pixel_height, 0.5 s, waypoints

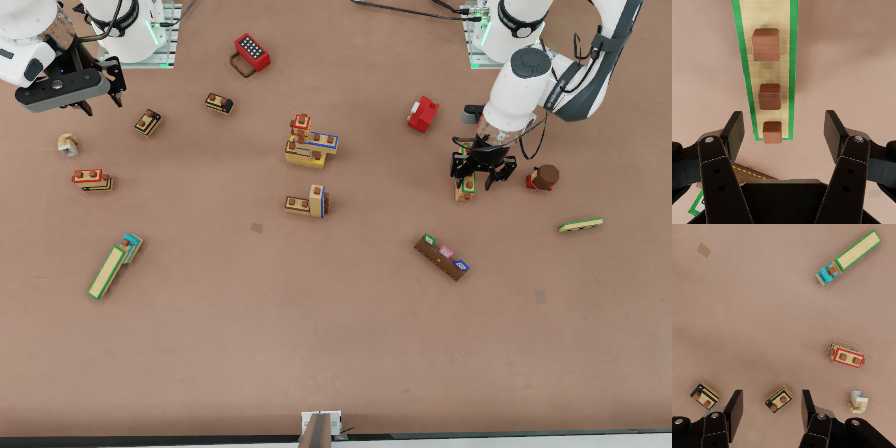R -418 718 471, 0 100 1, -94 0 -34, 52. L 344 985 431, -2 97 -25, 100 0 -8, 66. Camera 1050, 1 95 32, 100 -2 0

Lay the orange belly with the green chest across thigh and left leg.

R103105332500500500499 L469191047499500500499
